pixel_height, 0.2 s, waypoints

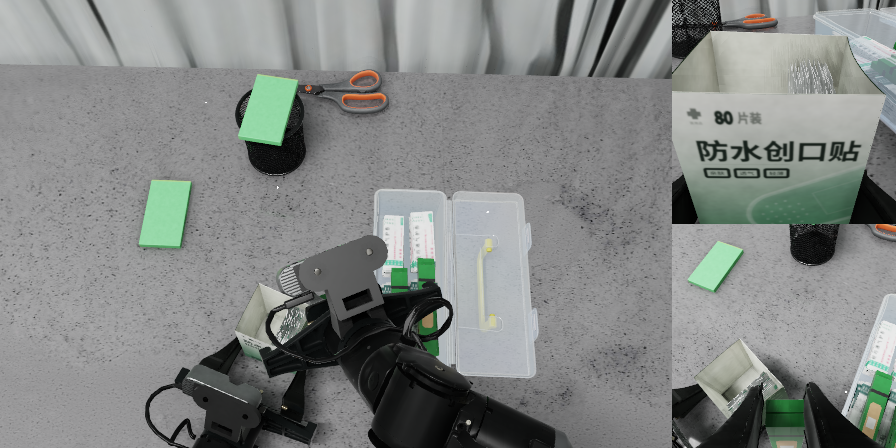R -22 655 249, -32 69 66, 91 4 40, 19. L -97 827 243, 37 21 90, 92 1 -38, 76. Camera 859, -2 89 45, 100 2 0

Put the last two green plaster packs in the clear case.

R348287208506512496494 L272354032500500500498
